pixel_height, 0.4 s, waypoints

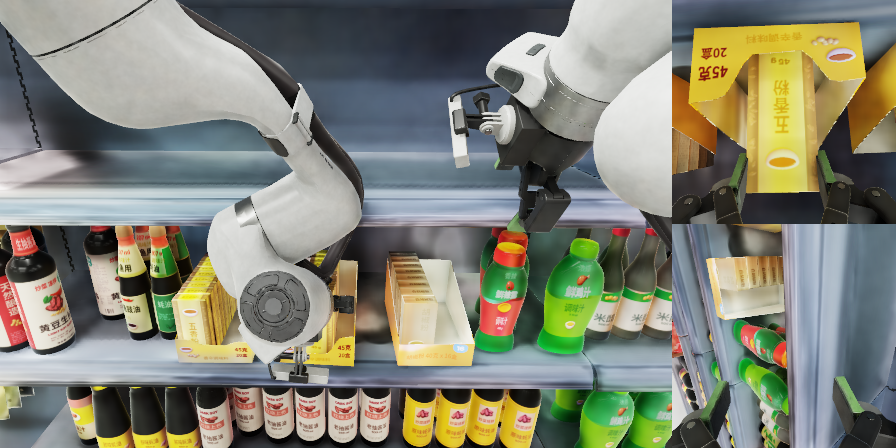R 232 168 513, 1 77 64, 1 -64 77, 86. L -34 401 618, 7 53 84, -100 1 8, 56. Camera 520, 0 37 93, 100 0 0

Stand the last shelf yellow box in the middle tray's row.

L317304114500500499487
